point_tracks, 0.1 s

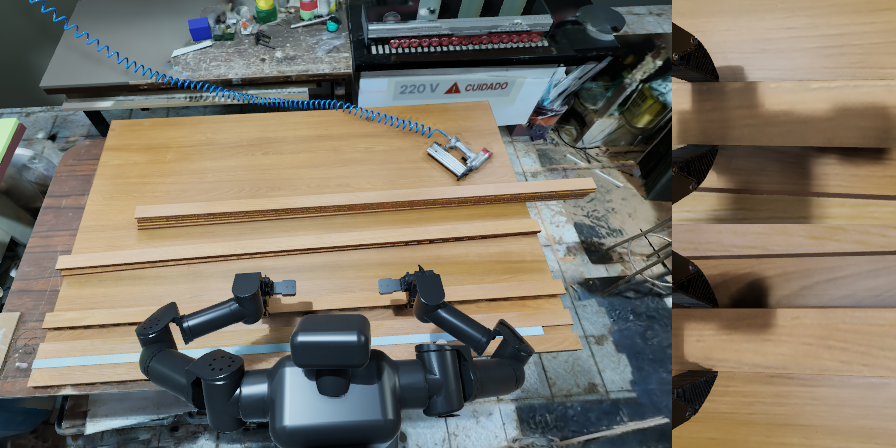R 265 270 1445, 0 39 92, -7 -92 39, 56. L -256 300 1429, 1 47 88, 7 88 -47, 55. Camera 1424, 0 -50 -87
0: (413.1, 288.9, 1.335)
1: (408.6, 306.8, 1.430)
2: (405.7, 286.5, 1.460)
10: (260.6, 295.6, 1.323)
11: (266.3, 315.7, 1.411)
12: (266.6, 295.6, 1.446)

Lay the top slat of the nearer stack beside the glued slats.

0: (413.6, 293.3, 1.334)
1: (408.9, 310.3, 1.430)
2: (406.2, 291.7, 1.458)
10: (261.0, 299.8, 1.323)
11: (266.5, 319.0, 1.413)
12: (266.8, 300.2, 1.445)
